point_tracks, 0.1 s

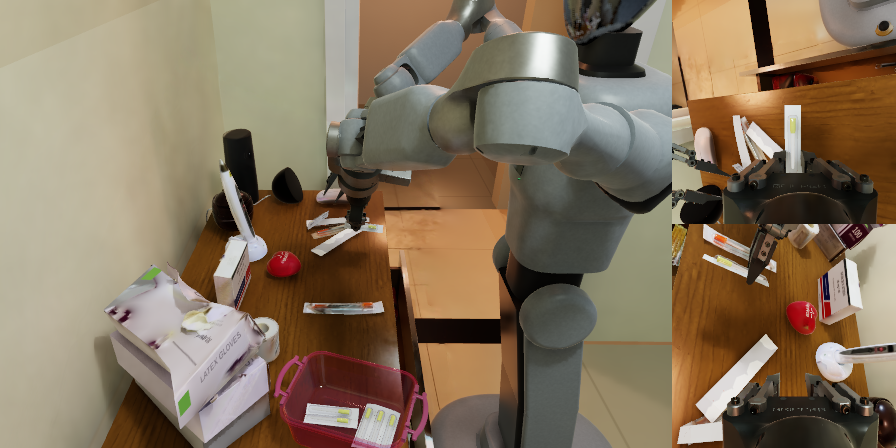R -9 -68 1183, -51 86 -2, -82 -50 -26, 29. L 45 3 1077, 1 46 89, -15 88 -45, 17. Camera 665, 0 -86 -51
0: (358.4, 151.1, 1.185)
1: (340.6, 200.3, 1.189)
2: (323.4, 189.5, 1.176)
10: (358.6, 196.9, 0.970)
11: (355.7, 233.1, 1.069)
12: (358.1, 217.7, 1.086)

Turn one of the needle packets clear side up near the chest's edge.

0: (349.2, 148.3, 1.180)
1: (336.2, 198.7, 1.202)
2: (317.9, 189.9, 1.200)
10: (358.0, 193.2, 0.995)
11: (356.4, 233.9, 1.083)
12: (357.3, 226.6, 1.096)
